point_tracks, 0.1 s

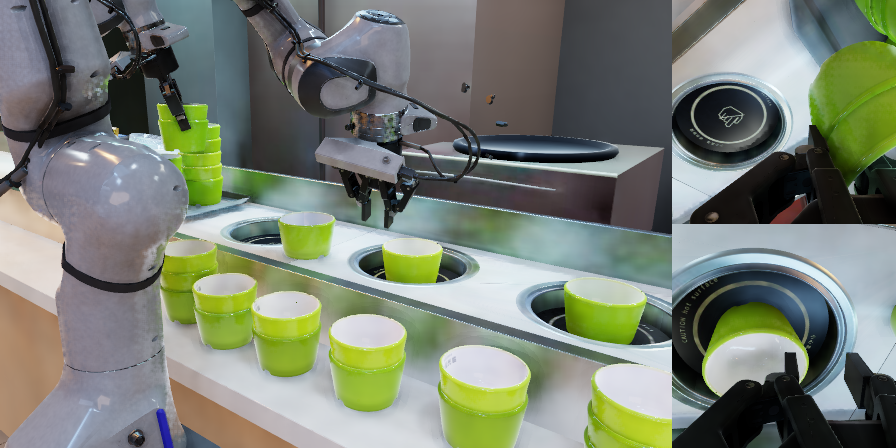R 72 -12 977, 3 80 60, -87 -28 42, 40. L -336 -222 1234, 26 84 47, -25 -41 88, 17. Camera 345, 0 -96 -27
0: (378.3, 157.2, 0.905)
1: (392.8, 221.7, 0.964)
2: (362.1, 212.2, 0.989)
10: (161.7, 70.6, 1.177)
11: (183.7, 121.4, 1.250)
12: (183.9, 125.7, 1.218)

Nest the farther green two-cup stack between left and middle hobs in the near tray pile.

0: (358.9, 152.9, 0.924)
1: (374.2, 216.3, 0.984)
2: (344.6, 207.2, 1.009)
10: (145.5, 69.9, 1.201)
11: (169.5, 119.9, 1.268)
12: (169.3, 122.3, 1.251)
